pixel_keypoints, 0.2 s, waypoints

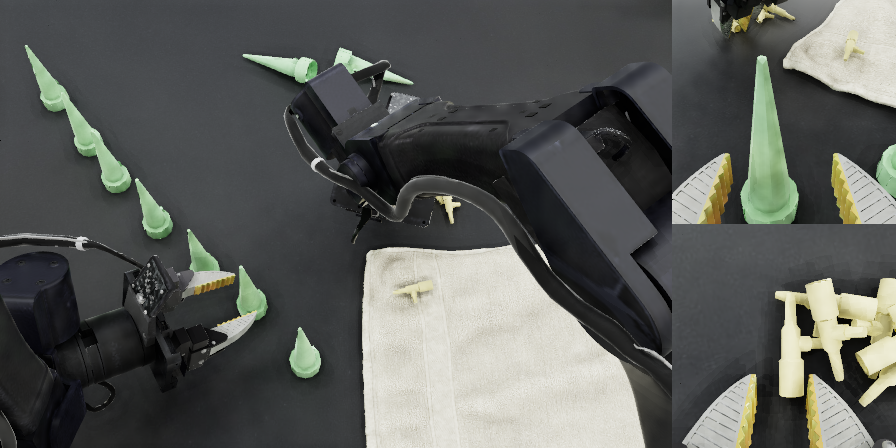R 63 -40 820, 15 2 99, 96 24 -15, 19. L -101 75 716, 83 -27 49, 50 75 -44, 42. Camera 716, -2 -48 -88

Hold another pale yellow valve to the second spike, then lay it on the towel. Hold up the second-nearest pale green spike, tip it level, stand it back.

R553432505547442504577452504 L292666514423642515393565516
